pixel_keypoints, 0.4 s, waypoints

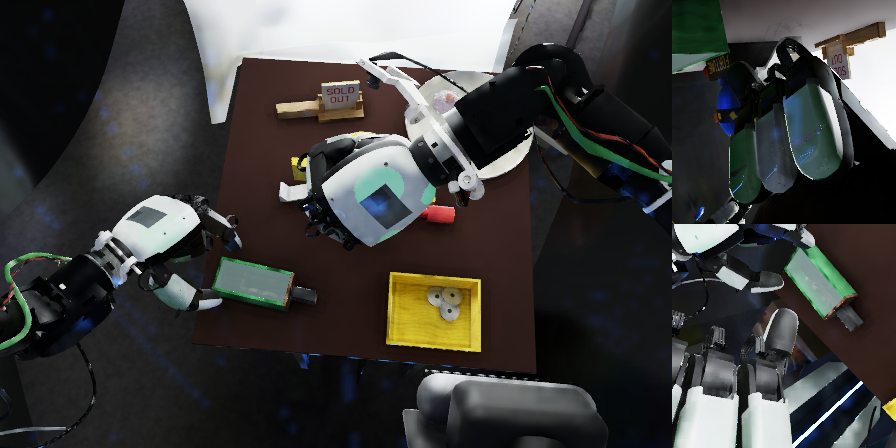R 1 -53 616, -7 19 98, 70 -69 19, 66, tips 43 117 71, 46 26 77, 21 76 6, 35 74 -10, 48 73 -25. L -153 63 744, 83 41 38, 30 -89 33, 58, tips 30 -112 75, 31 -28 78, 20 -73 13, 36 -71 1, 49 -73 -16. Camera 767, 0 -35 -94

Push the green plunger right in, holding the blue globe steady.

R552332569496418554556353558 L301515500398526502375614498t500501500i500499500
